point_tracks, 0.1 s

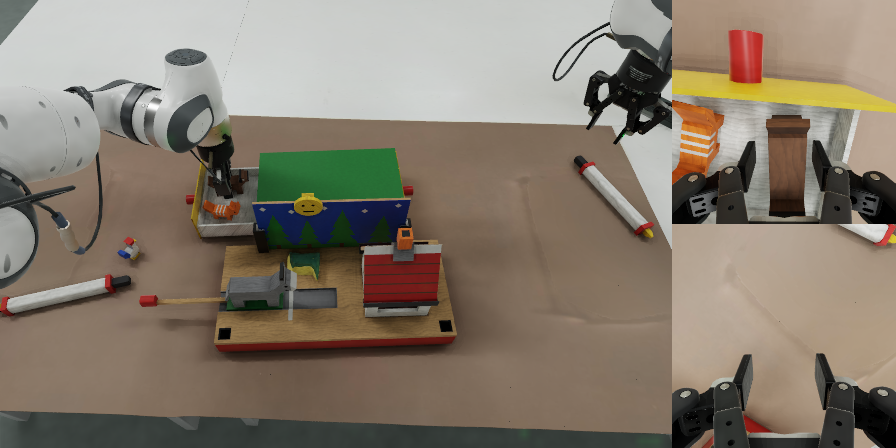R 508 -175 811, 0 58 82, 67 60 -43, 51. L -254 -89 1016, 0 57 82, -14 -81 57, 54. Camera 827, 0 -57 -82
0: (642.1, 76.5, 0.713)
1: (587.9, 121.7, 0.827)
2: (623.4, 140.9, 0.796)
10: (216.5, 150.0, 0.918)
11: (228.3, 174.6, 1.037)
12: (228.2, 198.4, 0.995)

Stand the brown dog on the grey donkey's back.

0: (642.1, 76.5, 0.714)
1: (587.8, 121.7, 0.827)
2: (623.4, 140.9, 0.796)
10: (216.3, 148.6, 0.916)
11: (228.1, 173.6, 1.035)
12: (228.0, 197.1, 0.993)
